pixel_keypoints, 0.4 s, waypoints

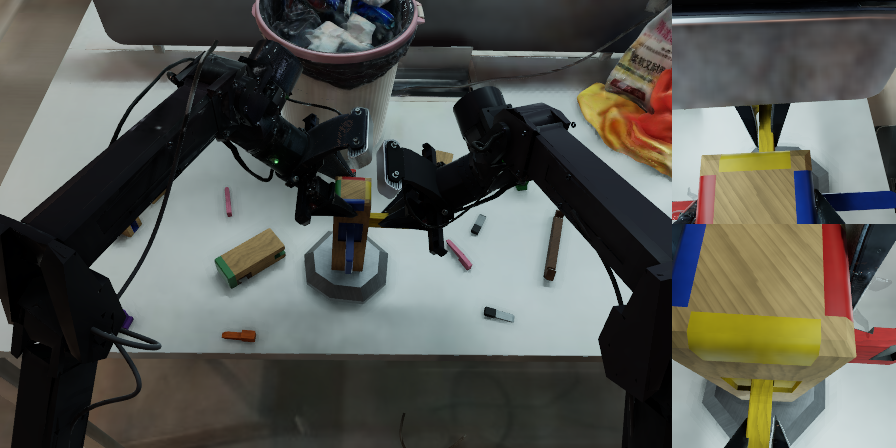R 73 -6 720, -72 38 59, 5 -81 59, 9. L 17 -38 682, 69 44 57, -4 81 -58, 48. Camera 716, 2 -58 -81

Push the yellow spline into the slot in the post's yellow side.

R621439502548502504548485497 L445386500512481506513435494
